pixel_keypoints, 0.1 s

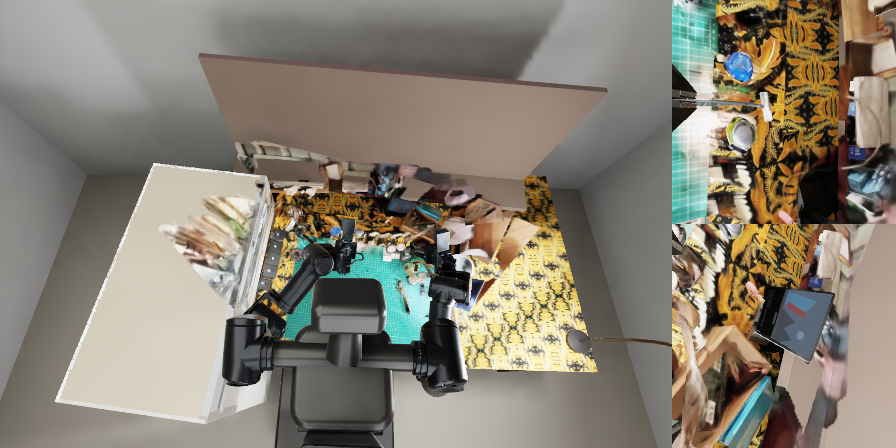R 343 62 1346, -22 -48 85, 97 -22 13, 107. L 43 73 1349, 8 -21 97, 99 13 -5, 1. Camera 1405, 1 -41 -91

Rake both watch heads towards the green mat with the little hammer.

L506549506511532503509532503
